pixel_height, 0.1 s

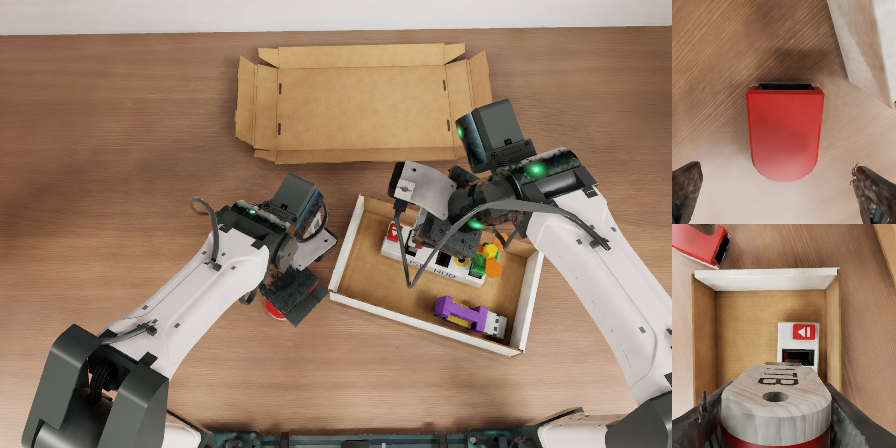R 116 716 267, -41 90 13, 34 1 94, 46. L -91 818 206, 1 100 1, 73 0 -69, 88. Camera 886, -1 94 35, 100 1 0

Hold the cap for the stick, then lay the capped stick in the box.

R426225170500500500489 L285295042497500502501
